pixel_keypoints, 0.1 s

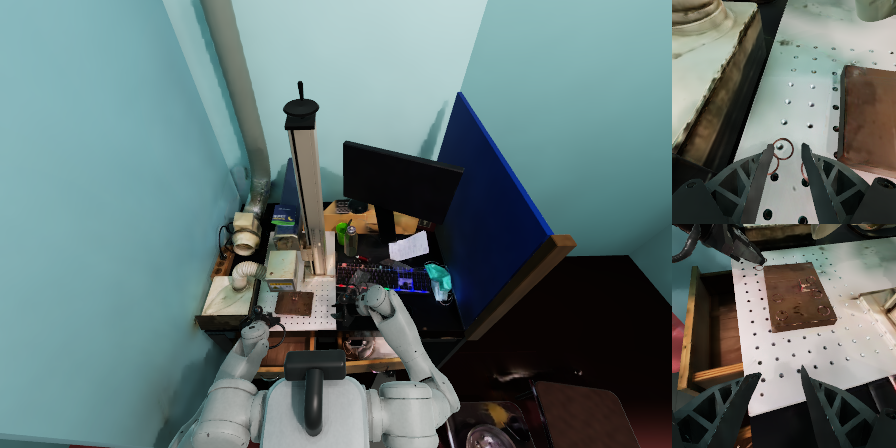R -12 349 1126, -66 34 67, 25 -74 62, 40. L -309 385 1199, -13 -5 99, 98 -13 12, 29. Camera 1163, -2 -66 -76

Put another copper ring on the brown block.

R518623500495641497499617503 L425651505434633505423636505
